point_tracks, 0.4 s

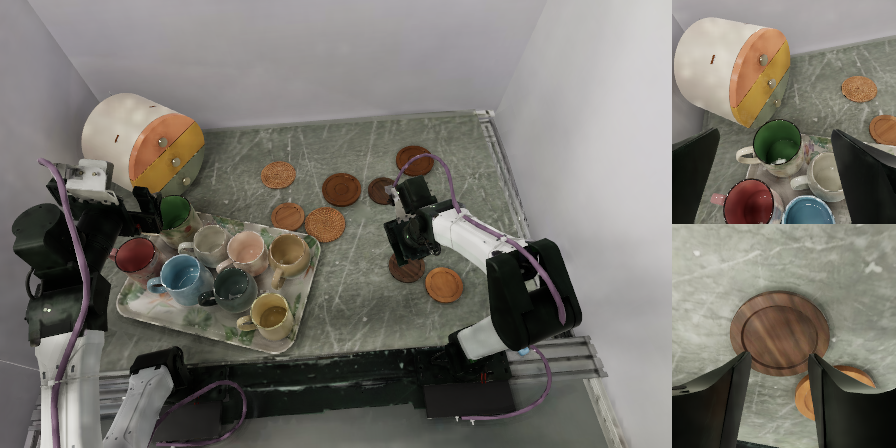R 177 79 949, -10 23 97, 94 -31 17, 46. L -371 -56 697, 2 -79 61, 99 9 9, 92. Camera 909, -2 -50 -87
0: (424.6, 247.8, 0.833)
1: (396.3, 260.5, 0.943)
2: (420.8, 251.9, 0.955)
10: (103.2, 248.1, 0.623)
11: (161.3, 195.9, 0.702)
12: (96.5, 189.6, 0.692)

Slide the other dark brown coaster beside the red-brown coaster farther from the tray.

0: (424.4, 250.2, 0.832)
1: (395.6, 260.0, 0.944)
2: (419.8, 251.3, 0.955)
10: (103.2, 248.2, 0.623)
11: (161.3, 195.9, 0.701)
12: (96.5, 189.6, 0.692)
